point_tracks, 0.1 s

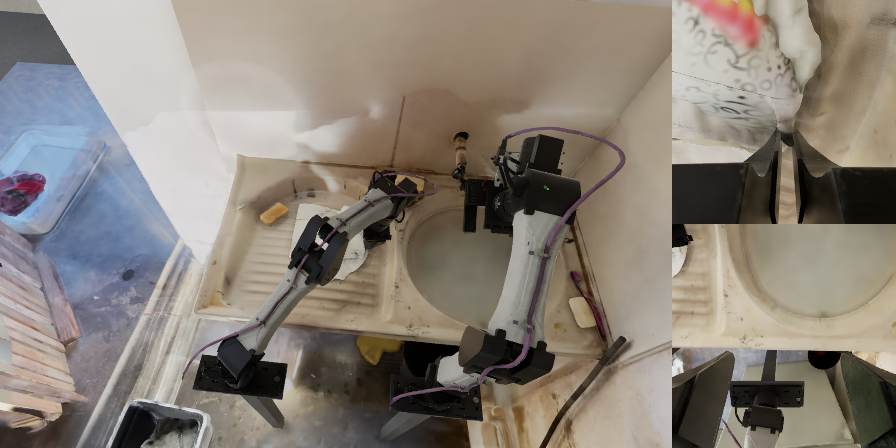R 314 9 804, 4 7 100, 100 8 -4, 87. L 94 60 1156, -21 34 92, 98 8 19, 9. Camera 998, 2 -54 -84
0: (513.5, 224.7, 0.685)
1: (463.0, 226.5, 0.807)
2: (516.0, 230.7, 0.802)
10: (380.6, 231.2, 1.046)
11: (372.5, 244.6, 1.159)
12: (363.1, 243.9, 1.153)

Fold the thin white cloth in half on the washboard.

0: (513.6, 224.7, 0.684)
1: (463.0, 226.5, 0.806)
2: (516.0, 230.7, 0.802)
10: (385.5, 233.5, 1.042)
11: (370.8, 244.0, 1.154)
12: (364.5, 243.6, 1.148)
